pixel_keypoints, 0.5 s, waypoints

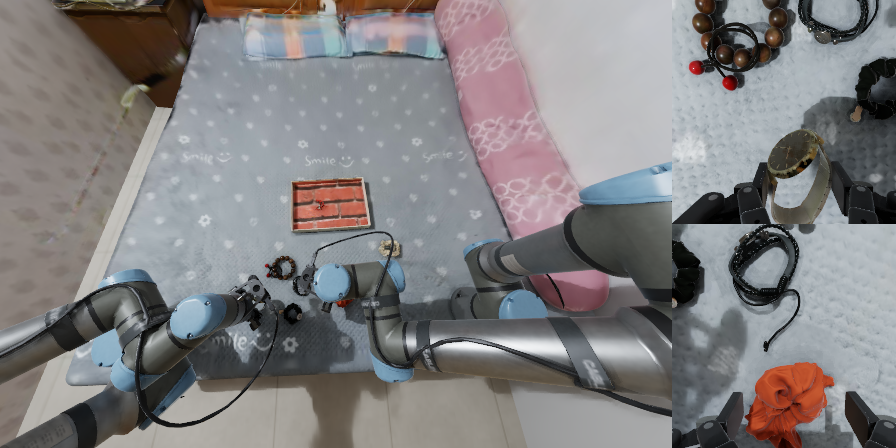R -11 230 667, -2 35 94, 32 -89 34, 85. L -271 277 635, -2 35 94, 66 71 -25, 55. Camera 766, 2 -35 -94

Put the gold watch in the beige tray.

R497595498493617501502577496 L425572507443580518433575494
